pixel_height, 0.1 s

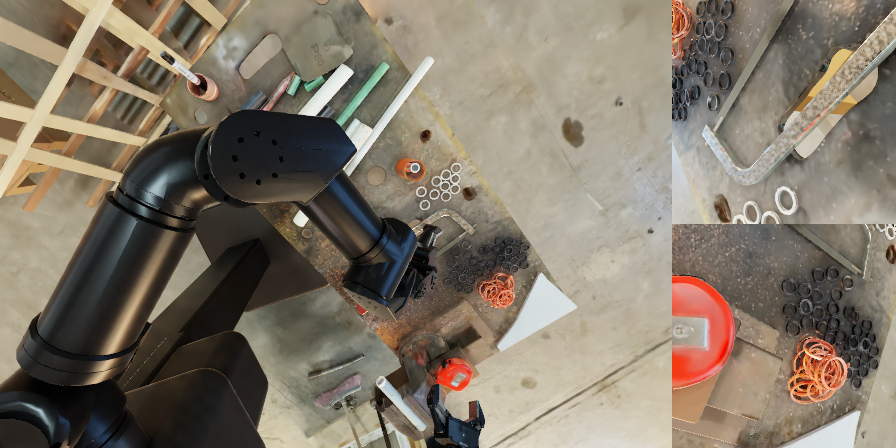R 299 597 -595, 26 83 50, 89 0 -46, 102. L 227 635 -244, 59 80 -5, 8 0 100, 100. Camera 768, 0 96 -27, 100 0 0

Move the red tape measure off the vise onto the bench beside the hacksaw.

R455377150500500500501 L434252133500500500499
